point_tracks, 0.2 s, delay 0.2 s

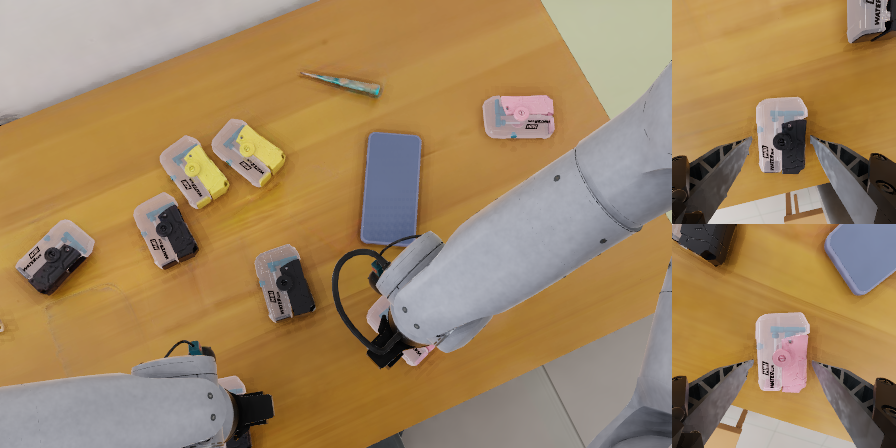R 94 133 955, 0 27 96, 72 -67 18, 68. L -139 242 924, 0 27 96, 99 -15 4, 69. Camera 987, 0 -27 -96
0: (420.1, 315.0, 0.839)
1: (385.6, 353.9, 0.946)
2: (434.5, 305.4, 0.963)
10: (206.6, 420.2, 0.808)
11: (258.8, 416.1, 0.926)
12: (186.4, 427.8, 0.922)

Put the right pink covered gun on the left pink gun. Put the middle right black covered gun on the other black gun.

0: (435.3, 287.5, 0.794)
1: (393.9, 334.7, 0.900)
2: (451.0, 278.2, 0.918)
10: (191.2, 395.7, 0.763)
11: (252.6, 394.3, 0.881)
12: (168.4, 408.1, 0.877)
